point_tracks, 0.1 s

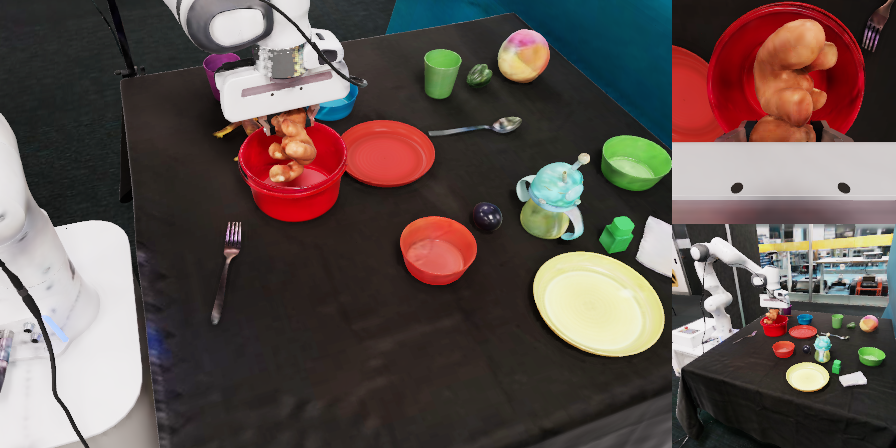R -76 -163 917, 2 70 71, -94 26 -22, 50. Camera 704, 0 -68 -73
0: (282.3, 55.6, 0.832)
1: (309.4, 118.6, 0.925)
2: (268.1, 127.9, 0.909)

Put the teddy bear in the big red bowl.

0: (285.2, 62.7, 0.845)
1: (299.1, 126.5, 0.935)
2: (282.5, 130.1, 0.929)
